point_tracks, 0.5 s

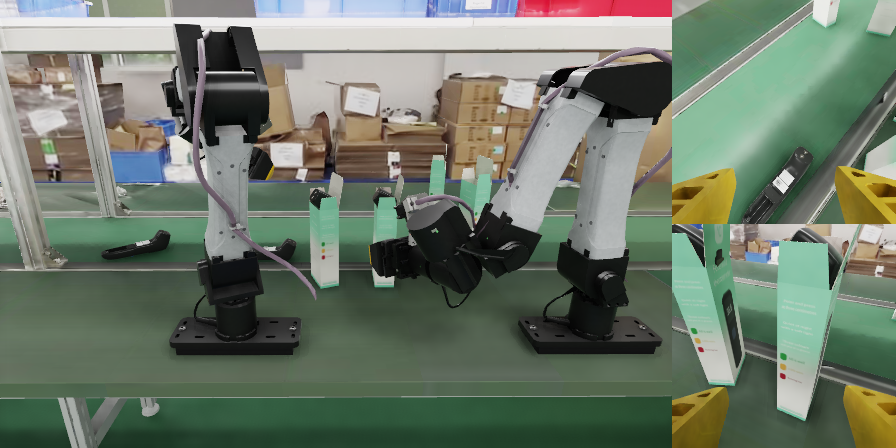R 110 39 766, -37 -17 91, 92 -19 34, 70. L -162 -115 901, 56 35 75, 69 30 -66, 58. Camera 420, 0 -94 -35
0: (436.5, 262.2, 0.656)
1: (375.0, 250.8, 0.751)
2: (418.6, 240.5, 0.781)
10: (215.2, 141.3, 0.810)
11: (269.9, 173.7, 0.875)
12: (248.8, 165.8, 0.926)

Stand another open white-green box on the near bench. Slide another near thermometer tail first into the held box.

0: (474.0, 246.4, 0.689)
1: (412.1, 239.1, 0.787)
2: (453.5, 231.8, 0.815)
10: (196.1, 138.2, 0.853)
11: (237.1, 183.6, 0.919)
12: (218.8, 171.8, 0.967)
